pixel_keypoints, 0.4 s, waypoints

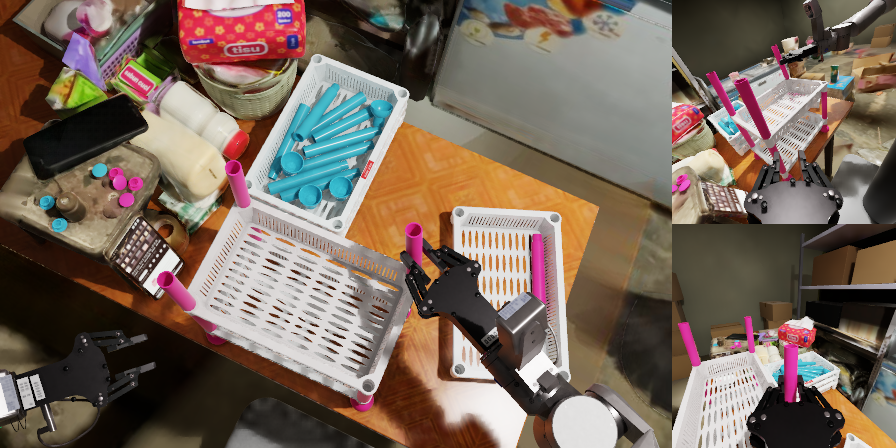R 96 36 769, -63 -71 31, 78 -59 22, 19. L -238 159 783, 90 -26 36, 33 93 -14, 28. Camera 1018, 0 -34 -94

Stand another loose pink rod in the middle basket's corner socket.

R650671516578561503590546498 L203745500312718500302668499
